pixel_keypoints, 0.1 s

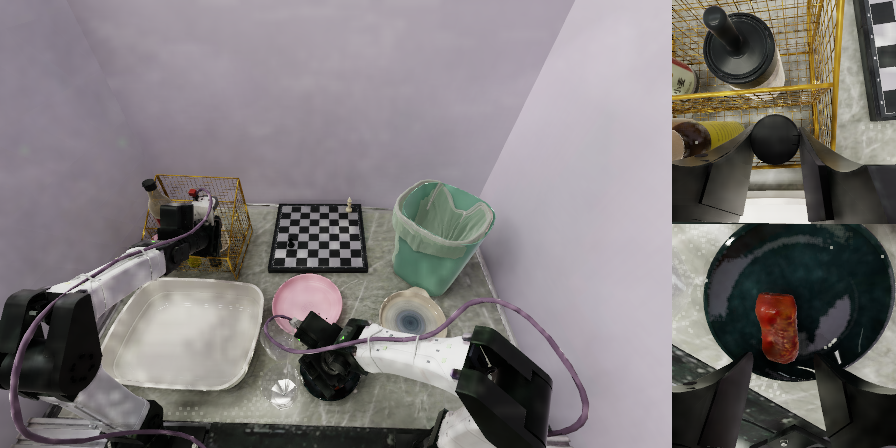R -1 367 717, -21 52 83, 71 -50 49, 59. L -356 56 859, 2 -16 99, 99 15 0, 39. Camera 803, 2 -70 -71

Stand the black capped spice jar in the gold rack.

R509719515482746512508707516 L357548511381533510375532510
